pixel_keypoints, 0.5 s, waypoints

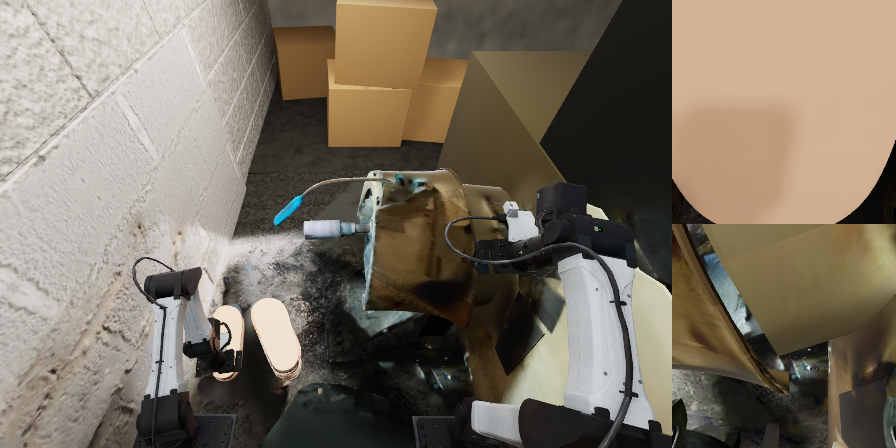R 346 84 635, -1 26 96, 100 5 0, 98. L -389 502 1032, -3 64 77, 99 -9 12, 98. Camera 1170, 3 -66 -75

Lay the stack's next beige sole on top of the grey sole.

R697545500631556500689560500 L370689406402702416360711413
